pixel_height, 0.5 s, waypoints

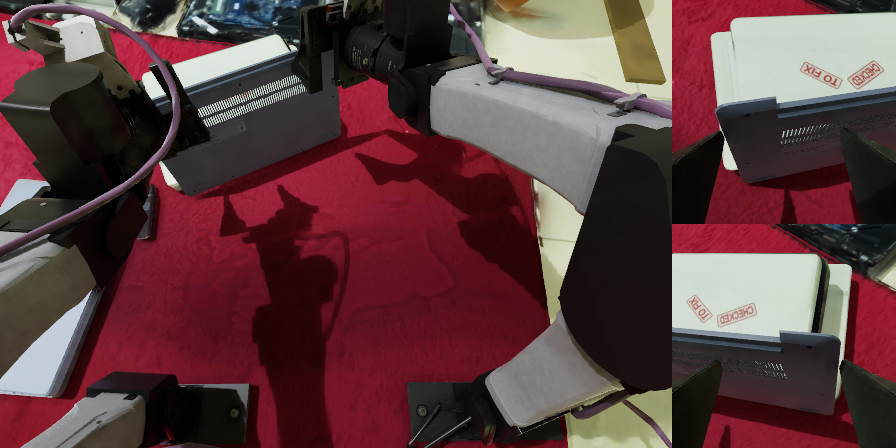R -20 356 443, -63 28 72, 77 19 60, 87. L -242 363 329, -22 28 93, 95 -14 26, 87. Camera 555, 1 91 42, 100 -1 0

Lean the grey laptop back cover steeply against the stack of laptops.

R301062201501490505500 L178105204507515492500
